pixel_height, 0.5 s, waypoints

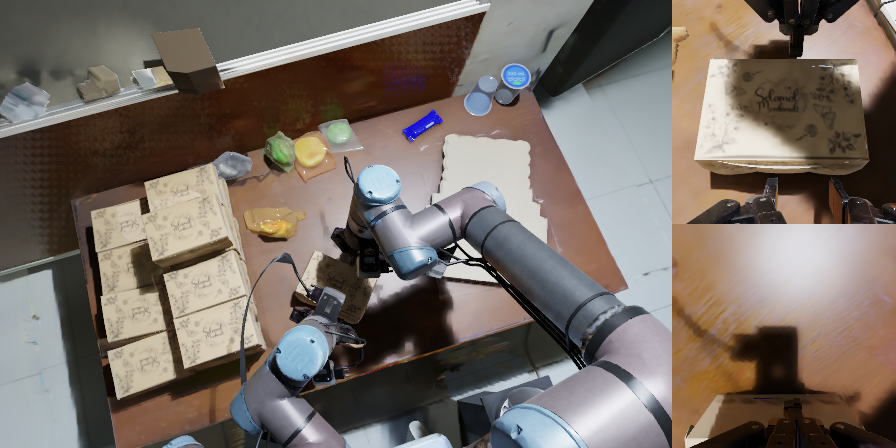R 43 1073 253, -10 98 -19, 91 1 -42, 0. L -15 1071 116, 13 96 27, 91 0 -42, 45. Camera 1146, 0 95 30, 100 0 0

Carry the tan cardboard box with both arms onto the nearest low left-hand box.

R355261064499500501500 L330319063500500499501
